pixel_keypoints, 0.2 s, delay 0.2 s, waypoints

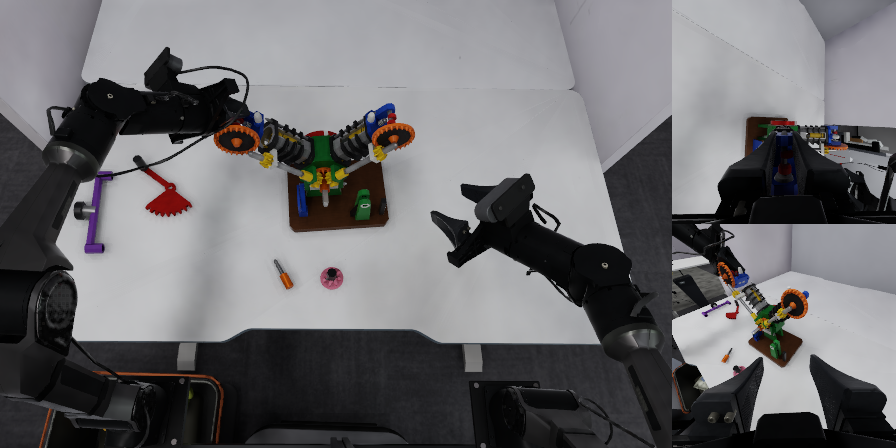R 181 -29 679, -59 -42 69, 75 -61 27, 61. L -163 -181 723, 59 -18 79, 71 -34 -61, 20. Camera 849, 2 -39 -92

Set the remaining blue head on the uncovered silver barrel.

R684522500599494501633450499 L344338508410331515403340498
